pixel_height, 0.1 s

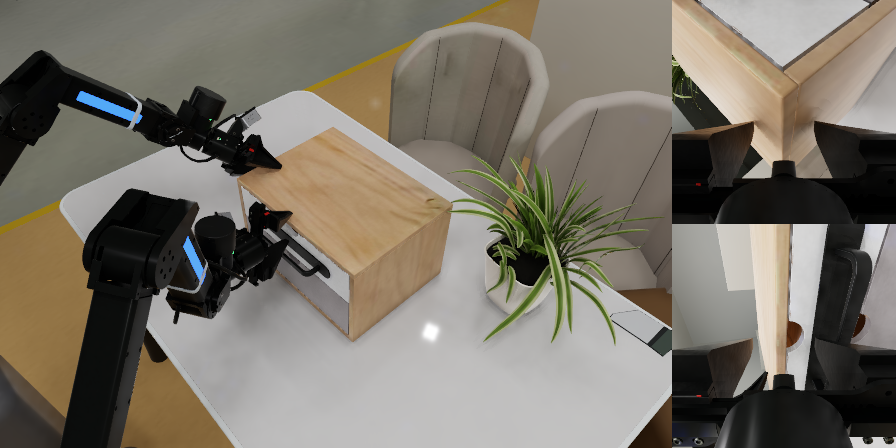R -99 755 740, 59 24 77, -16 97 -17, 63. L -142 763 924, 84 54 2, -47 72 51, 57. Camera 956, -1 71 71, 100 1 0

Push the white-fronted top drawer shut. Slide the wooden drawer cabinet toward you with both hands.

R286229204500500499481 L271173184500499502493
